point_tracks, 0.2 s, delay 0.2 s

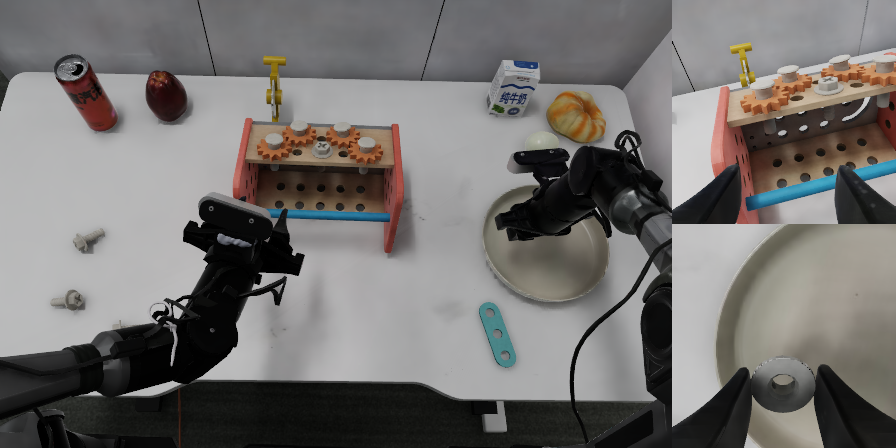R 293 10 849, -10 32 94, 98 -11 15, 32. L -97 -14 708, 19 -60 77, 96 28 -2, 48. Camera 851, 3 -41 -91
0: (562.3, 202.5, 0.736)
1: (508.6, 232.0, 0.845)
2: (539.5, 228.3, 0.853)
10: (229.7, 275.7, 0.615)
11: (286.3, 220.4, 0.707)
12: (236.5, 205.6, 0.708)

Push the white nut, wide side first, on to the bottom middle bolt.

0: (534.3, 200.7, 0.712)
1: (486.0, 231.1, 0.820)
2: (497.4, 228.2, 0.825)
10: (245.4, 294.1, 0.613)
11: (310.3, 240.2, 0.700)
12: (262.9, 217.6, 0.702)
